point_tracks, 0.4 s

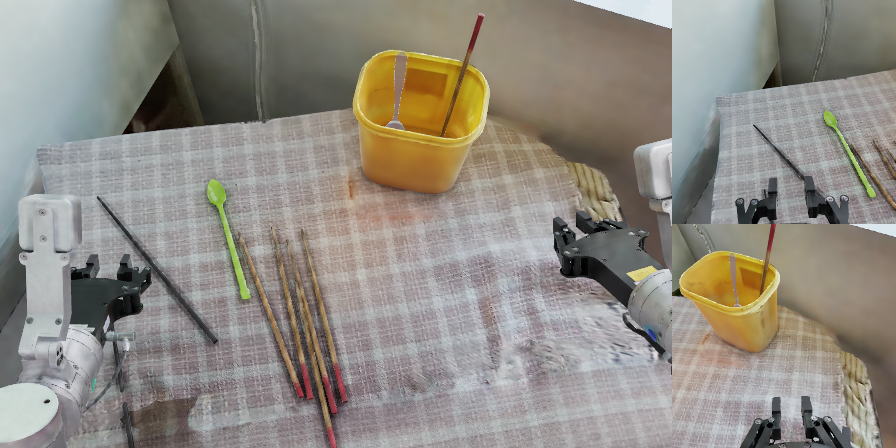R 246 3 769, -26 -44 86, 96 -25 16, 19. L -233 46 766, -3 -47 88, 100 1 4, 26. Camera 853, 0 -44 -90
0: (646.4, 287.6, 0.666)
1: (557.4, 232.0, 0.766)
2: (591.6, 222.7, 0.772)
10: (75.8, 340.4, 0.660)
11: (130.9, 268.9, 0.767)
12: (85.8, 268.7, 0.765)

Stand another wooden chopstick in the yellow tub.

0: (647.6, 291.7, 0.667)
1: (558.2, 235.7, 0.767)
2: (593.1, 226.2, 0.773)
10: (75.9, 340.2, 0.660)
11: (130.9, 268.8, 0.766)
12: (85.9, 268.6, 0.765)
